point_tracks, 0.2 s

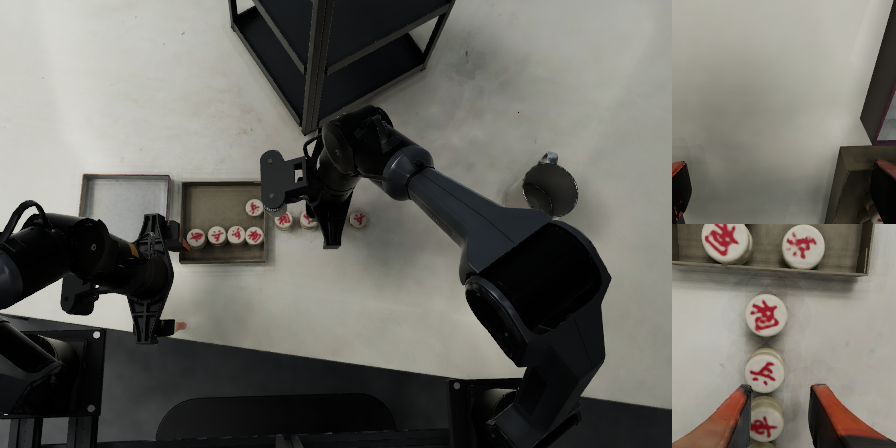R -28 -28 853, -23 29 93, -7 -96 29, 35. L -219 85 820, 22 24 94, -1 -97 25, 100. Camera 858, 9 -28 -96
0: (335.7, 173.2, 0.742)
1: (317.3, 222.8, 0.846)
2: (315.1, 186.6, 0.861)
10: (128.2, 271.4, 0.707)
11: (178.8, 243.5, 0.835)
12: (174.1, 330.3, 0.805)

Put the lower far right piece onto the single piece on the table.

0: (308.9, 170.4, 0.737)
1: (294.6, 221.2, 0.841)
2: (292.9, 184.8, 0.857)
